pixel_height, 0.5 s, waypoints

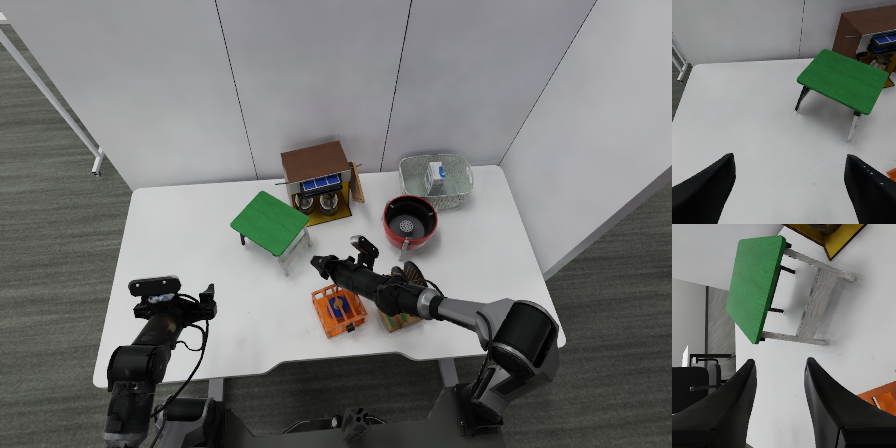R -30 860 399, -67 50 56, 58 81 -3, 34. L -288 749 290, 0 62 78, 100 -1 1, 79. Camera 1035, 0 86 51, 100 0 0

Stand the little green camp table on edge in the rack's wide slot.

R305241179509542546501 L189291286500500500501
